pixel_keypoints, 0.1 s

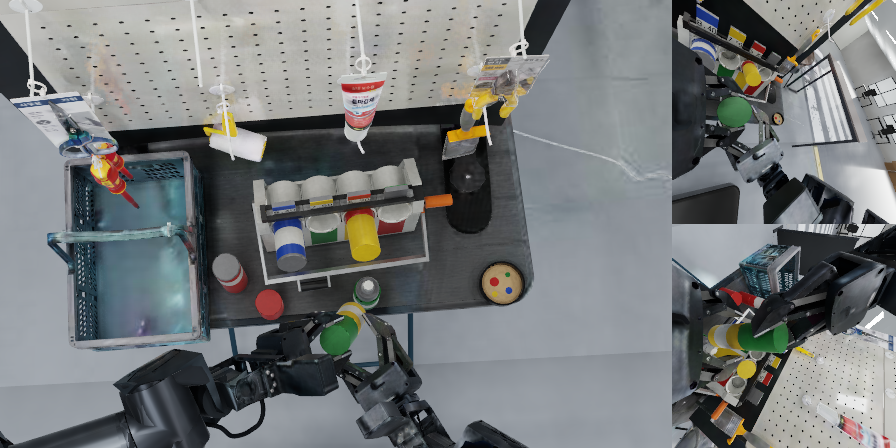R 23 159 1396, -53 -77 34, 74 -62 -26, 63. L -1 160 1335, 68 -23 70, 22 97 10, 44. Camera 1603, 0 -22 -97

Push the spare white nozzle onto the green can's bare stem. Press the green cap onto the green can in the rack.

R557752503502664499523638506 L438710500501679498498658502
